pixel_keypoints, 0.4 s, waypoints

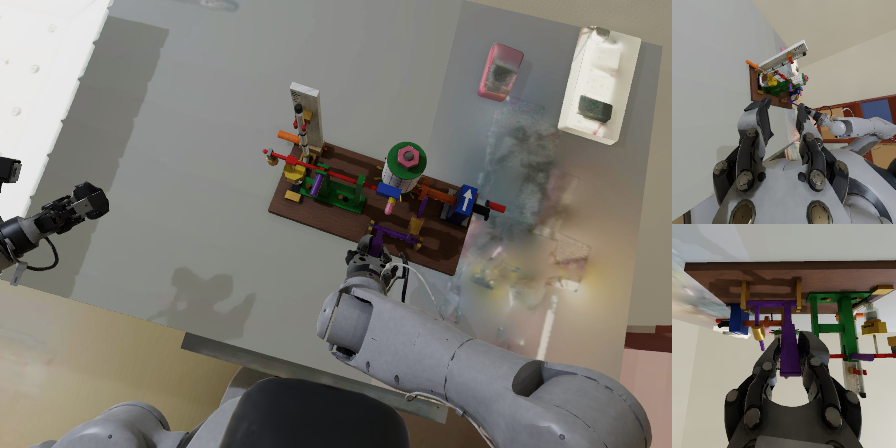R 77 49 885, 20 -40 89, -95 -31 8, 22. L -395 -43 754, 80 -48 35, 44 7 -90, 32. Camera 1031, 0 -21 -98

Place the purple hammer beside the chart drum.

R542535476549517491539512489 L190514501
